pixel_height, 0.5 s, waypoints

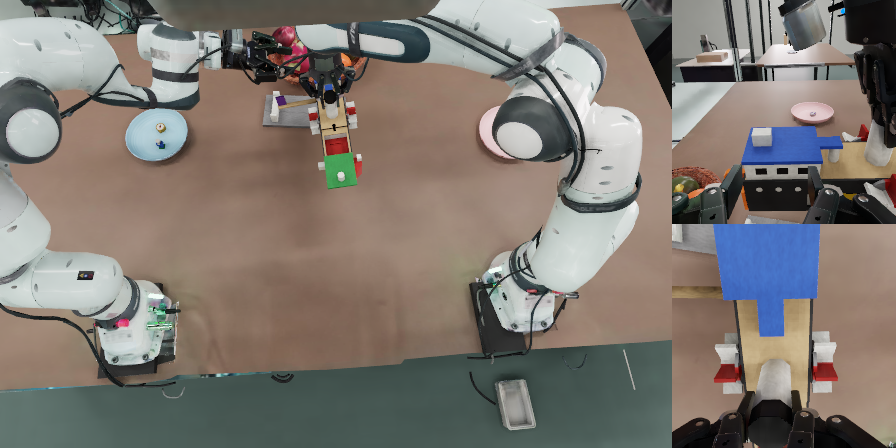R -17 832 627, 9 97 -24, 99 -6 12, 31. L -125 825 751, 94 32 13, 13 1 -99, 55. Camera 1121, 0 94 34, 100 1 0

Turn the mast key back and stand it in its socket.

R331103289500500500469 L266092246496502528499
